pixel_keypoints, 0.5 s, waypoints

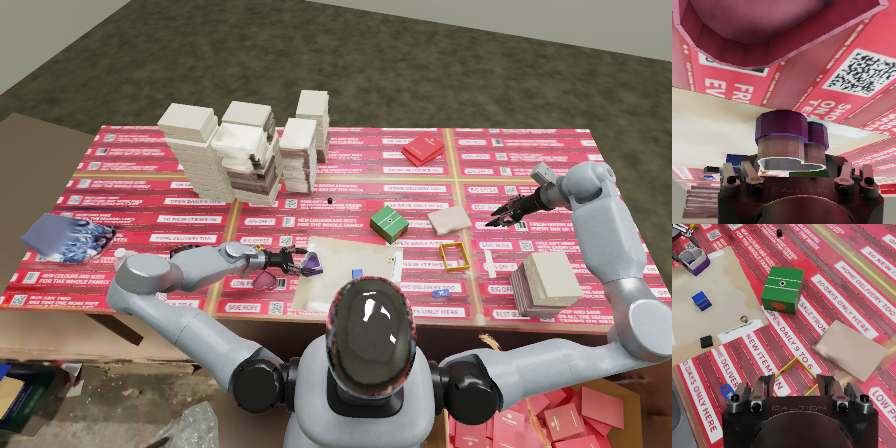R 470 -13 1125, -42 29 86, 57 -65 50, 49. L -86 132 1313, 84 8 54, -28 -79 54, 70. Camera 1192, -2 -56 -83

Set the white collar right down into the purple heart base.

R677460471640476485643469462 L451564489480555483484572500
